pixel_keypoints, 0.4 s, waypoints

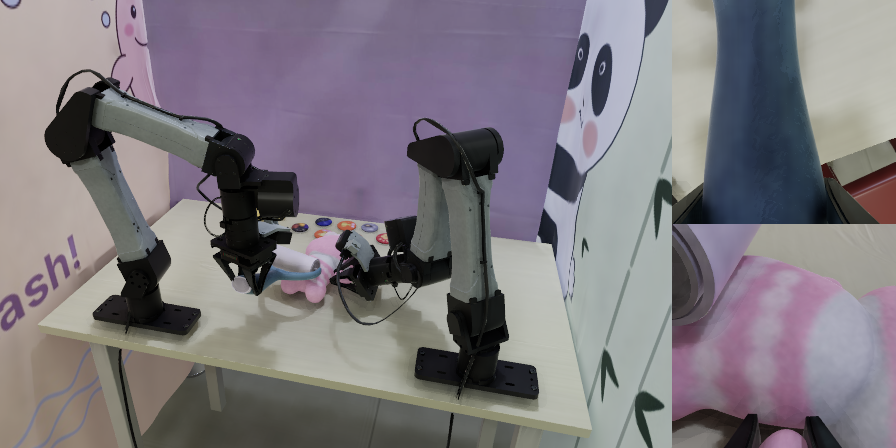R 3 112 1114, -83 16 54, 31 -67 67, 20. L -159 108 951, 2 89 46, 82 25 -52, 44. Camera 666, 1 -88 -48

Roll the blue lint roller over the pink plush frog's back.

R550569501499587504504569500 L409492502431585506408573502
